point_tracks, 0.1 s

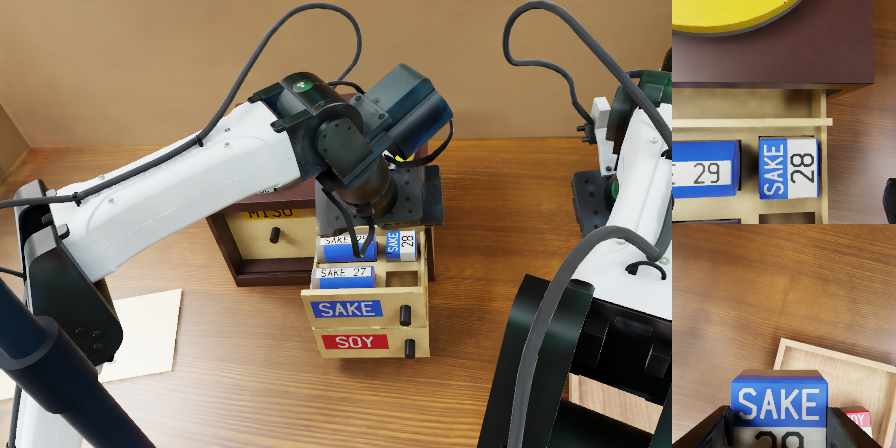R 289 1 618, 16 27 95, 99 -10 -13, 37. L 64 -9 701, 27 25 93, 96 -11 -25, 92. Camera 700, -16 -69 -71
0: (647.1, 187.1, 0.505)
1: (579.3, 227.5, 0.622)
2: (635.8, 222.1, 0.615)
10: (366.8, 185.2, 0.589)
11: (435.2, 211.2, 0.687)
12: (343.9, 221.5, 0.715)

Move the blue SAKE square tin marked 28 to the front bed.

0: (647.0, 187.1, 0.505)
1: (597.4, 225.7, 0.620)
2: (617.1, 223.9, 0.617)
10: (374.7, 190.0, 0.593)
11: (440.9, 214.3, 0.692)
12: (349.0, 224.5, 0.719)
